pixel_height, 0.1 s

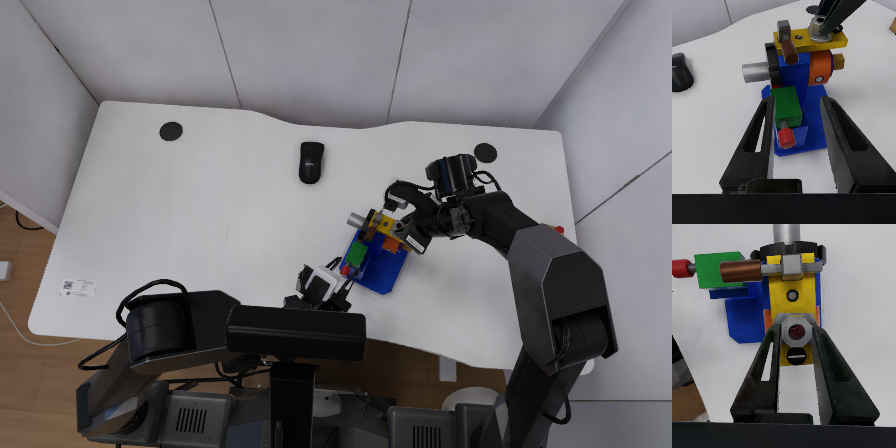R 138 785 313, -42 87 25, 51 0 86, 22. L 27 780 226, 56 27 78, 81 0 -58, 33. Camera 947, 1 93 38, 100 -1 0

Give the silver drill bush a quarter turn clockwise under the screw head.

R401227162501516500489 L345269167500500500501
